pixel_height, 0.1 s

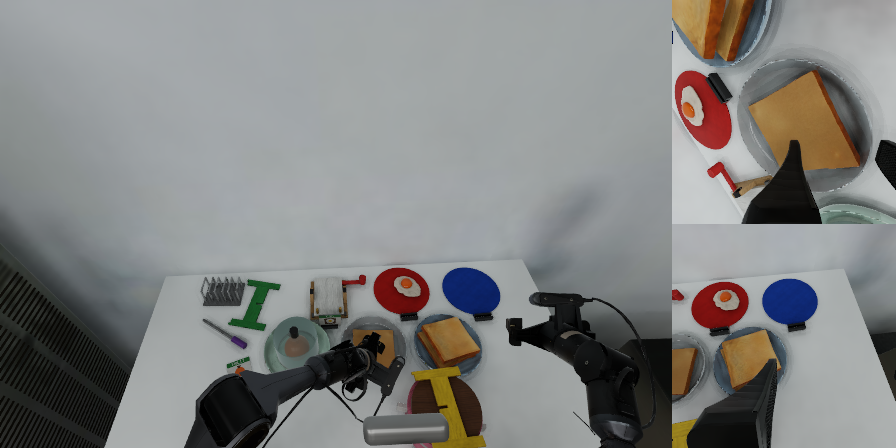R 406 697 381, 6 71 70, 100 -1 -7, 98. L 64 884 386, 26 89 38, -49 46 -74, 65. Camera 959, -2 71 70, 100 2 0

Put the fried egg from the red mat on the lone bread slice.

R536325262500500500501 L368363081500500501501
